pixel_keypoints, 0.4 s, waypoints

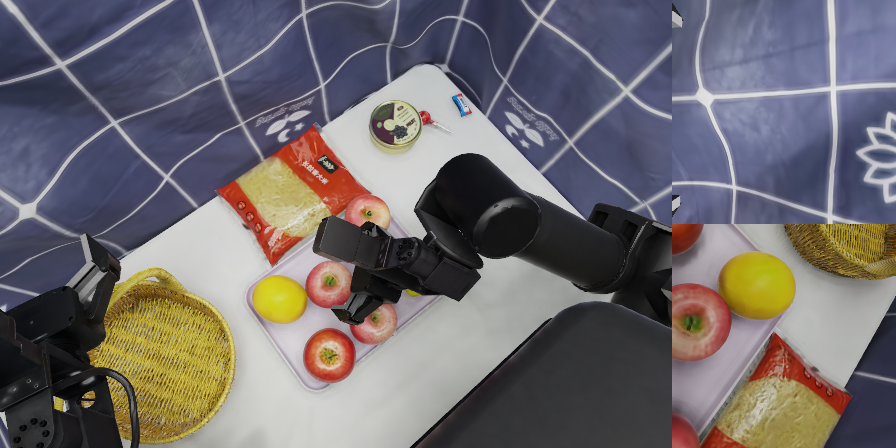R 11 77 739, -50 14 85, 26 -92 30, 107. L -318 32 508, -46 -72 52, 88 -45 15, 107. Camera 832, 0 -31 -95

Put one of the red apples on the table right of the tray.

R553578504498645504517528504
